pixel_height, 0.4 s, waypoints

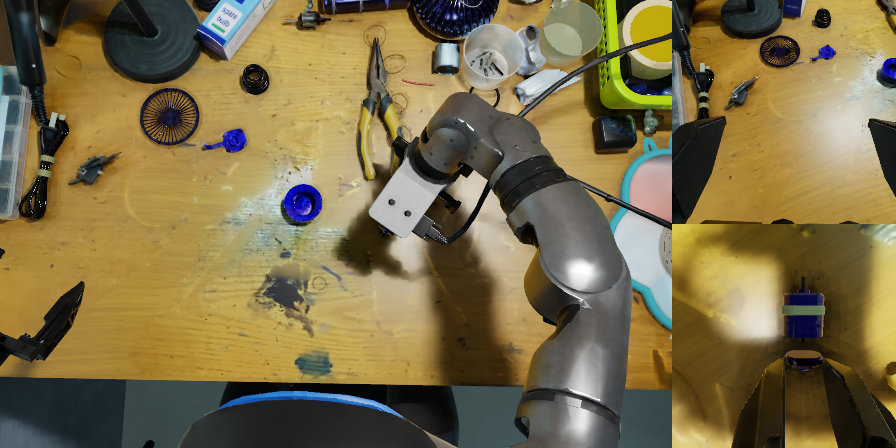R 86 695 133, -20 94 -28, -81 0 58, 20. L -280 534 34, 32 57 76, 93 -4 -36, 82. Camera 714, 0 99 15, 100 0 0

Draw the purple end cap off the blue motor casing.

R406201020500500499495 L035275181
